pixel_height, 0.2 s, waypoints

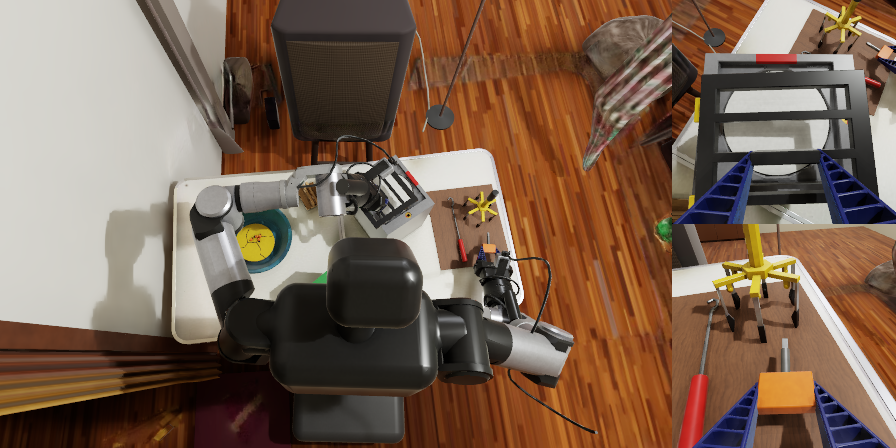R 520 1349 348, 8 37 92, 100 0 -9, 44. L 125 1093 451, 55 77 32, 56 -6 -82, 54. Camera 1403, -1 95 31, 100 1 0

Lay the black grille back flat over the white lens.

R489249054500500500456 L386190307499499499459
